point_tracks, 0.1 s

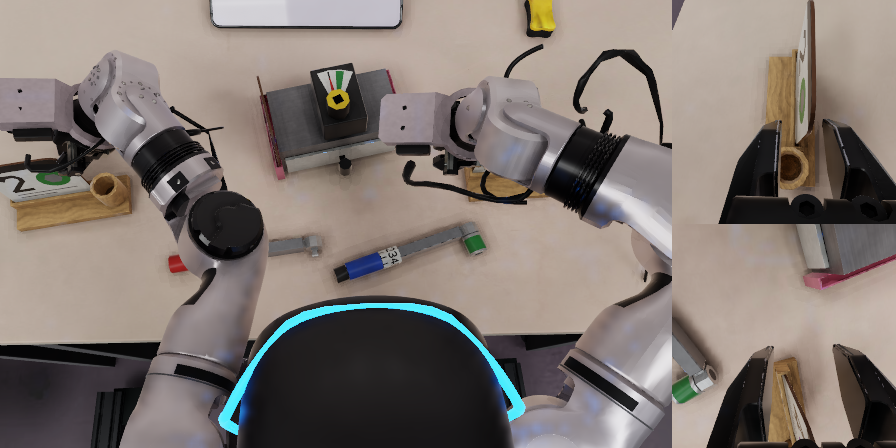R 125 -93 626, -15 4 99, 7 -100 5, 33. L -320 -76 609, -69 35 64, -18 -93 32, 24. Camera 671, 0 -30 -95
0: (483.4, 123.7, 0.508)
1: (438.8, 168.5, 0.625)
2: (441.7, 124.4, 0.627)
10: (103.7, 108.9, 0.533)
11: (61.7, 142.5, 0.616)
12: (62.1, 176.4, 0.602)

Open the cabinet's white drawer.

0: (456.2, 149.5, 0.525)
1: (404.6, 174.2, 0.642)
2: (411.2, 130.2, 0.638)
10: (103.9, 108.8, 0.533)
11: (61.9, 141.9, 0.616)
12: (62.3, 176.8, 0.602)
